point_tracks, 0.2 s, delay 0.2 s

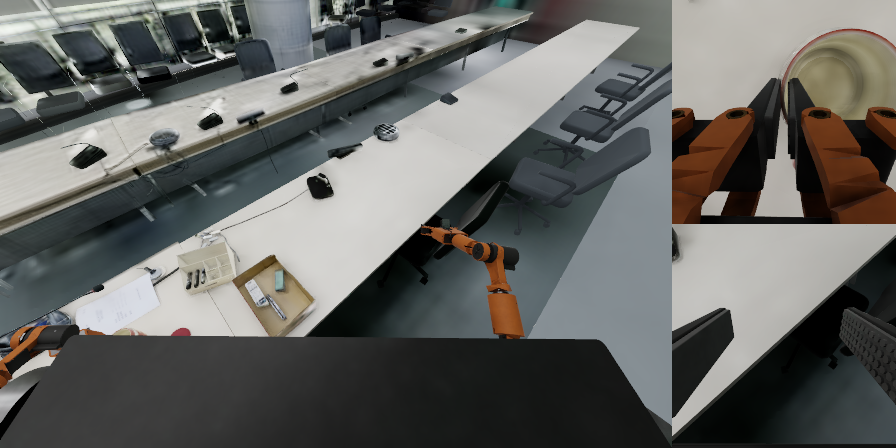R 398 13 936, 0 -20 98, 100 4 1, 73. L -829 447 816, -22 52 83, 79 -40 46, 5. Base. Camera 1043, 0 -61 -79
0: (445.2, 234.0, 0.818)
1: (420.3, 226.6, 0.935)
2: (442.4, 227.5, 0.936)
10: (85.0, 344.2, 0.717)
11: (112.5, 344.5, 0.822)
12: (103.7, 349.0, 0.810)
base: (0.000, 0.000, 0.000)

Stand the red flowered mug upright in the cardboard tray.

0: (445.2, 233.9, 0.818)
1: (420.3, 226.6, 0.935)
2: (442.4, 227.4, 0.936)
10: (66.3, 340.1, 0.669)
11: (97.0, 341.4, 0.772)
12: (89.4, 345.2, 0.763)
